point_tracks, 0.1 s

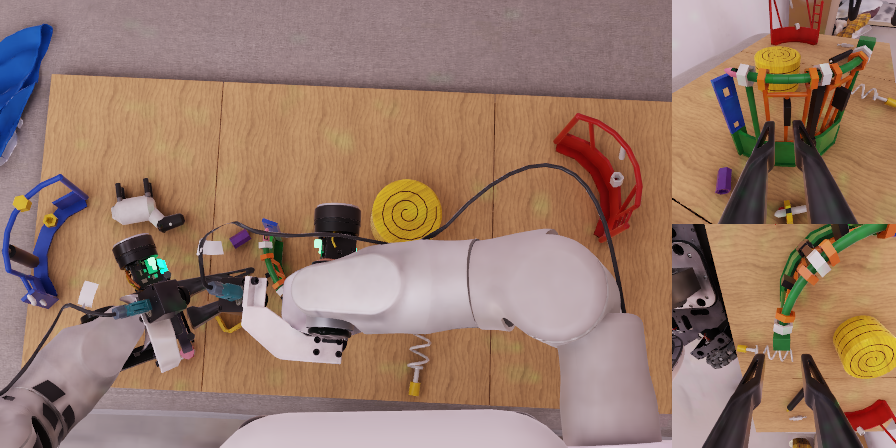R -7 81 902, 0 18 98, 7 -98 18, 25. L -93 60 958, 91 -34 22, 38 91 -16, 14. Camera 1058, 0 -18 -98
0: (328.4, 296.0, 0.784)
1: (327.0, 333.1, 0.898)
2: (330.5, 286.4, 0.906)
10: (129.3, 326.7, 0.931)
11: (249.9, 299.1, 0.955)
12: (237.6, 267.9, 0.960)

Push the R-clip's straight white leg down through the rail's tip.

0: (329.0, 296.5, 0.784)
1: (327.2, 334.8, 0.897)
2: (330.8, 286.9, 0.906)
10: (127.4, 327.2, 0.928)
11: (248.5, 299.7, 0.952)
12: (236.4, 268.7, 0.957)
